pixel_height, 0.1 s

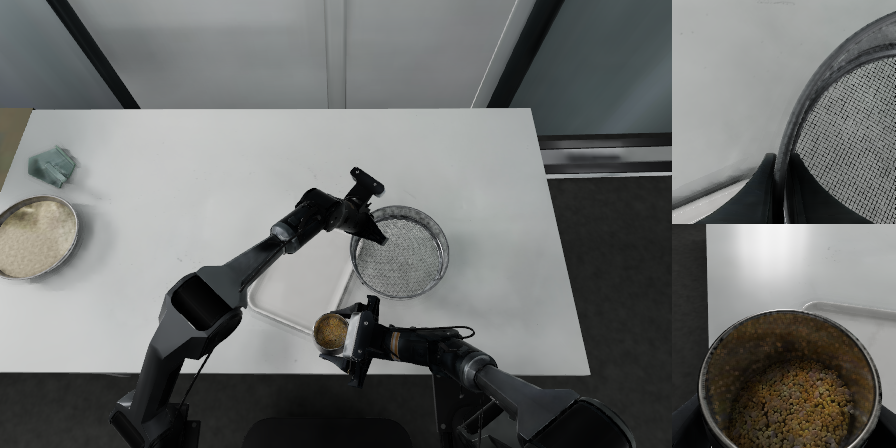R -17 813 136, -85 48 20, 24 1 97, 75. L 59 846 387, 41 87 27, 72 -13 -68, 6. Camera 926, -1 91 41, 100 1 0

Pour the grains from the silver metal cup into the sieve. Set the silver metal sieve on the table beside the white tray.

R333335113500500500459 L385226068499508501494
